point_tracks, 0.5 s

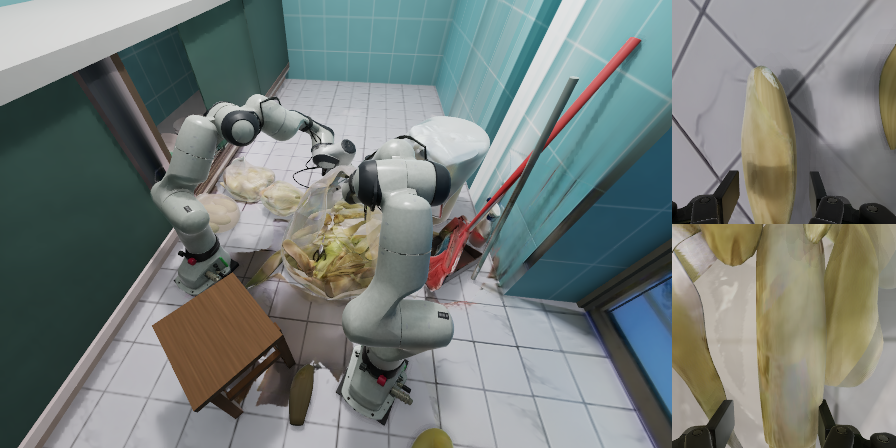R 149 -48 1292, 2 55 83, 9 -83 55, 62. L -45 -198 1405, -27 35 90, 52 84 -17, 54. Camera 983, 0 -67 -74
0: (368.9, 198.4, 1.191)
1: (366.6, 221.0, 1.269)
2: (367.1, 207.2, 1.314)
10: (333.4, 174.6, 1.298)
11: (331.1, 192.1, 1.399)
12: (323.9, 180.6, 1.412)

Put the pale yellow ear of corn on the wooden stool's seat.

0: (369.3, 198.1, 1.203)
1: (366.7, 220.1, 1.283)
2: (367.3, 206.3, 1.326)
10: (323.7, 152.4, 1.261)
11: (324.8, 175.6, 1.344)
12: (321.3, 165.0, 1.381)
